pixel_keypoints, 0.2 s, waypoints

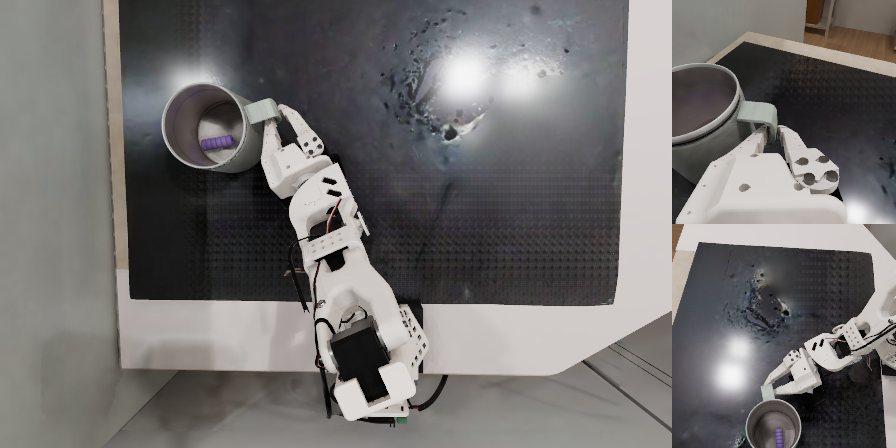R -53 -120 477, -35 -85 40, 91 -41 -8, 7. Camera 544, -6 8 -100

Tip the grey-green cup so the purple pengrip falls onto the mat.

R488468483441335487458322487
